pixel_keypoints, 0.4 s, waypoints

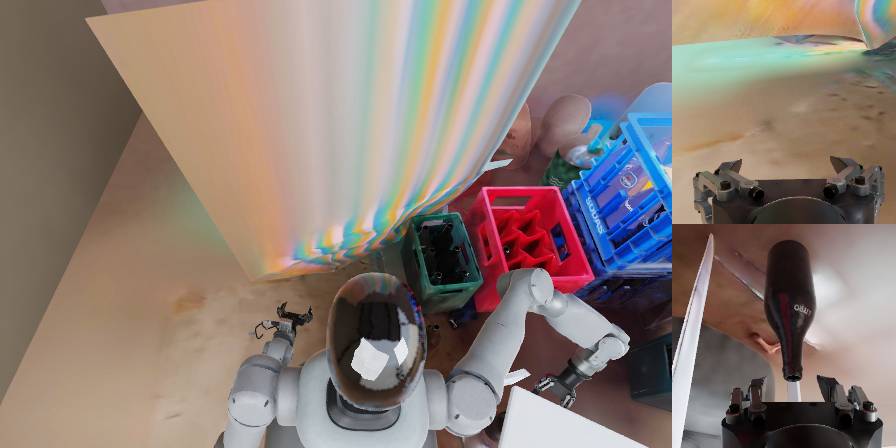R 617 568 1169, -51 80 31, 72 60 -36, 56. L -151 326 1546, 14 -36 92, 98 18 -8, 97. Camera 1592, 0 -53 -85

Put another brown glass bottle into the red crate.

R714759514676781514700813511
